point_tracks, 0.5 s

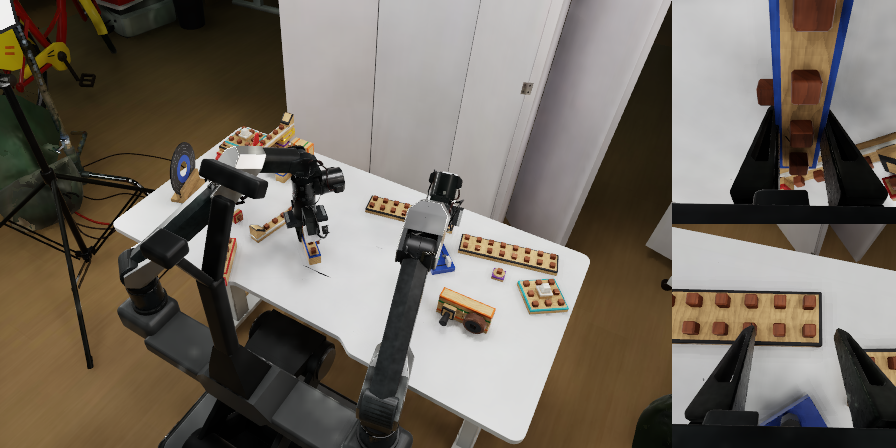R 289 -31 1422, 27 -4 96, 94 24 -25, 60. L -77 31 1391, 1 72 69, -96 20 -19, 31. Camera 1042, 0 -72 -69
0: (439.5, 213.1, 1.307)
1: (428.5, 208.9, 1.432)
2: (457.8, 215.9, 1.412)
10: (304.6, 201.5, 1.308)
11: (297.6, 237.7, 1.386)
12: (316.4, 233.8, 1.395)

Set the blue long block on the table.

0: (439.6, 213.4, 1.308)
1: (428.3, 209.4, 1.434)
2: (457.8, 216.5, 1.413)
10: (309.3, 212.7, 1.295)
11: (307.5, 246.9, 1.377)
12: (315.2, 246.9, 1.377)
